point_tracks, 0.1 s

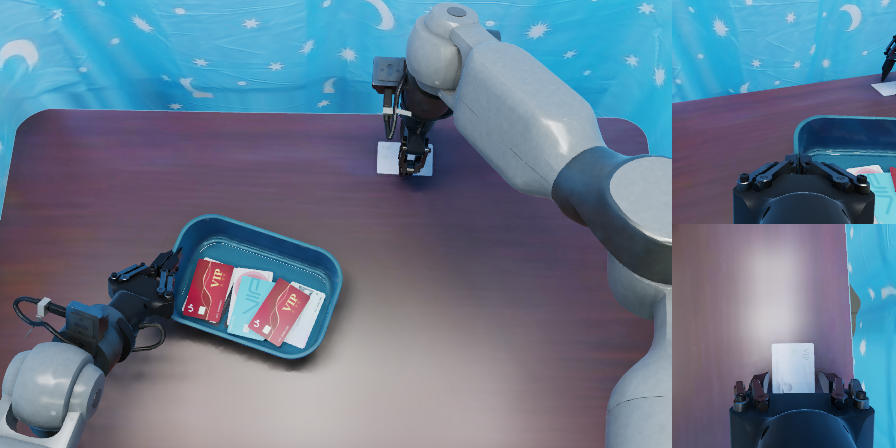R 104 -106 1168, -8 33 94, 5 -94 34, 64. L -221 39 1063, 30 -52 80, 94 30 -16, 4. Camera 1078, 0 -34 -94
0: (418.0, 119.0, 1.055)
1: (402.9, 180.2, 1.154)
2: (404.1, 130.7, 1.182)
10: (134.4, 303.7, 0.968)
11: (186.0, 254.2, 1.061)
12: (170.5, 249.0, 1.065)

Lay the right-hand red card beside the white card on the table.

0: (417.9, 116.0, 1.037)
1: (403.1, 178.4, 1.136)
2: (403.6, 127.6, 1.164)
10: (134.4, 303.7, 0.968)
11: (184.7, 253.8, 1.062)
12: (171.8, 249.4, 1.065)
